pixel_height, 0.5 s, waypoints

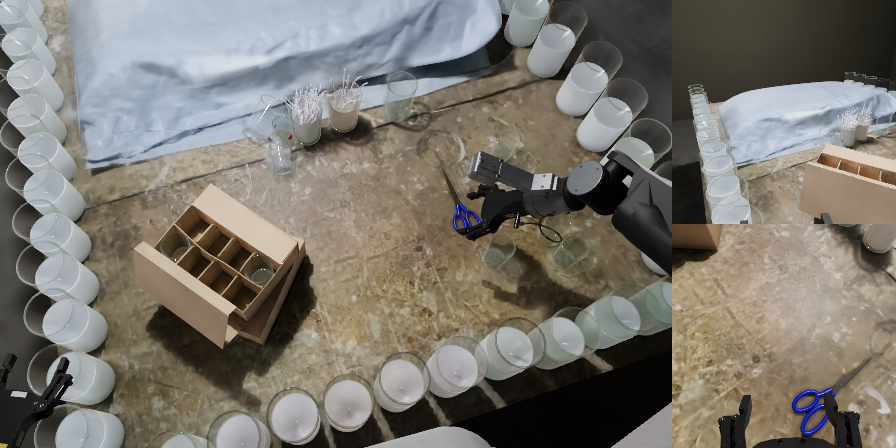R 255 960 436, -55 81 19, 32 -1 95, 70. L -426 800 127, 9 26 96, 100 0 -9, 70. Camera 1093, 0 92 40, 100 0 0

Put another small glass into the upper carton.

R506243097494497486501
